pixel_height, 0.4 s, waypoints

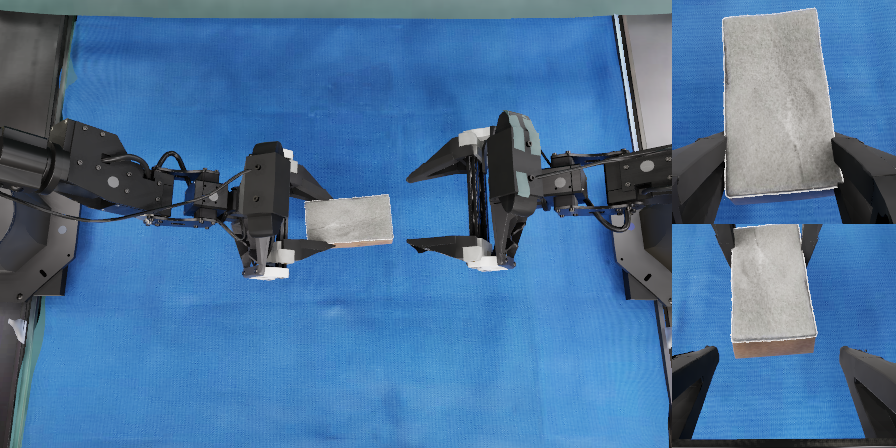R 97 550 139, -84 54 1, 1 -1 100, 69. L -16 590 132, 82 57 -1, -2 1 -100, 46. Camera 676, 0 98 21, 100 0 0

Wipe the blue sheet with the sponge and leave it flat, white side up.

R420208131500499502500 L326218086499497500485
